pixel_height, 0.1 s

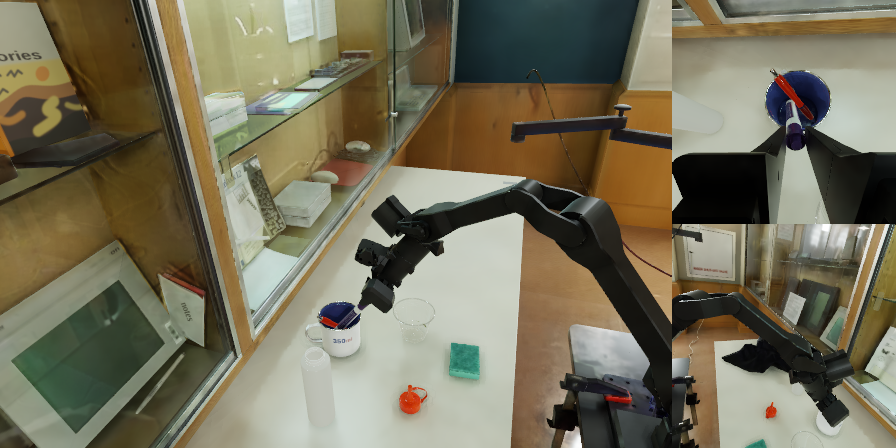R 25 591 729, -60 80 7, 27 11 96, 15. Camera 738, -3 49 87, 100 6 0

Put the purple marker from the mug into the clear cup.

R367294162501502499495
